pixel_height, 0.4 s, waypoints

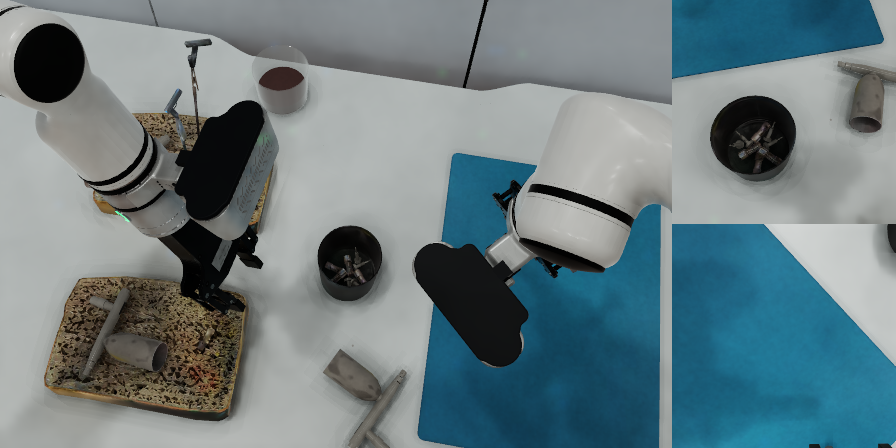R 182 672 311, 16 92 36, -57 -21 80, 40. L -90 693 271, 33 94 -10, -33 2 -94, 41. Camera 775, 0 90 43, 100 0 0

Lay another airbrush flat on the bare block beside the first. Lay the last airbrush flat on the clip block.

R628184096512484470501 L300322075497534499501
